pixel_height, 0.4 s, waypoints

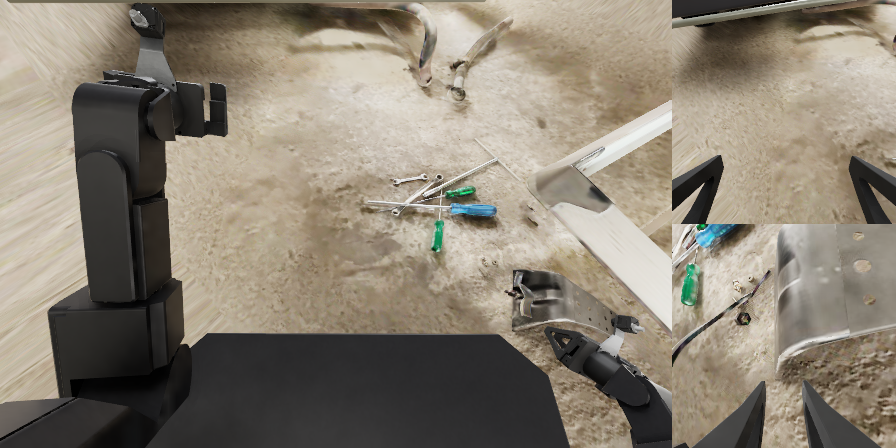R 469 675 105, -15 71 69, 86 43 -26, 27. L -227 306 386, -6 55 83, 99 13 -2, 99. Base. Camera 756, 0 87 49, 100 0 0

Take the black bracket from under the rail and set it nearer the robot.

R538322047500500500501 L188101449500500500500 B500500500
